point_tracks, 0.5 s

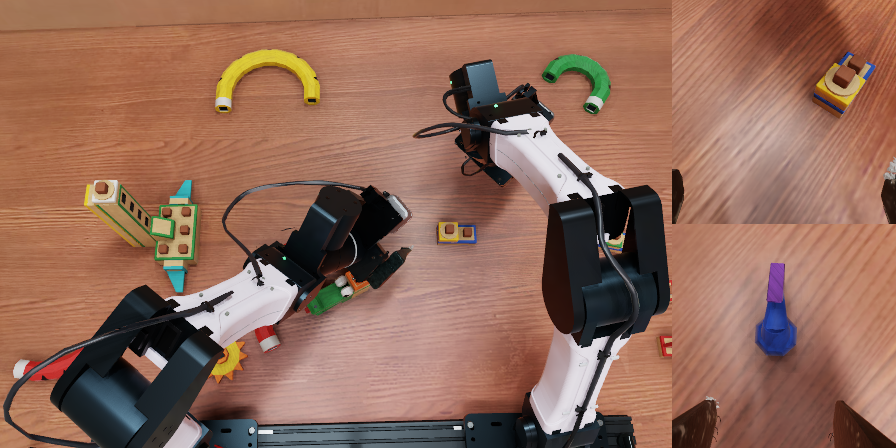R 267 -114 930, 38 0 93, 66 70 -27, 55. L 76 9 871, 64 -21 74, 58 76 -29, 91. Camera 908, -1 -34 -94
0: (489.7, 144.8, 0.819)
1: (482.5, 139.3, 0.940)
2: (515.9, 169.9, 0.920)
10: (335.1, 248.9, 0.783)
11: (408.0, 258.4, 0.855)
12: (364.0, 202.9, 0.888)

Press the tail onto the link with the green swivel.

0: (493.5, 140.6, 0.850)
1: (488.7, 135.0, 0.970)
2: (519.6, 165.0, 0.950)
10: (337.8, 246.9, 0.780)
11: (411.9, 257.6, 0.850)
12: (368.4, 201.2, 0.884)
